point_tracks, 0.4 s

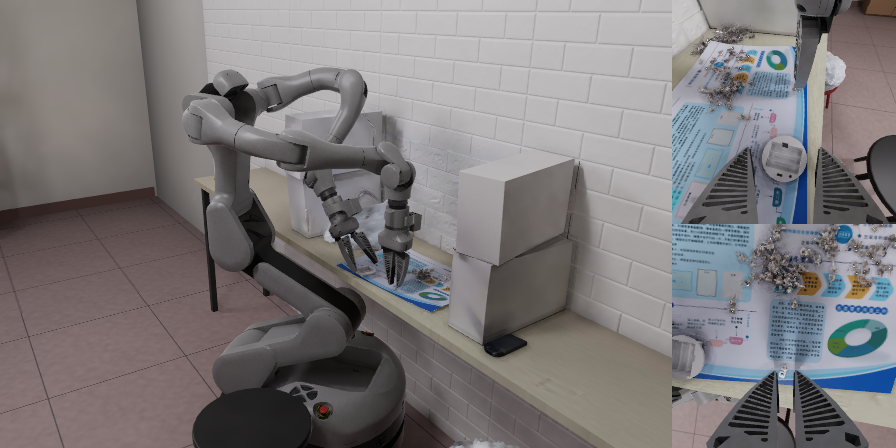R 179 173 1788, 0 94 35, 70 24 -67, 20. L 91 129 1910, 45 88 -16, -71 24 -66, 86. Camera 811, 0 -94 -34
0: (396.5, 244.4, 1.747)
1: (390.1, 279.2, 1.802)
2: (400.4, 283.3, 1.775)
10: (347.4, 231.1, 1.929)
11: (352.9, 268.7, 1.874)
12: (375.2, 259.3, 1.945)

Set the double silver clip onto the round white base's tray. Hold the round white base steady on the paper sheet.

0: (397.0, 244.4, 1.752)
1: (390.2, 278.9, 1.807)
2: (400.5, 283.2, 1.780)
10: (347.6, 231.9, 1.929)
11: (352.9, 269.4, 1.874)
12: (375.6, 260.0, 1.945)
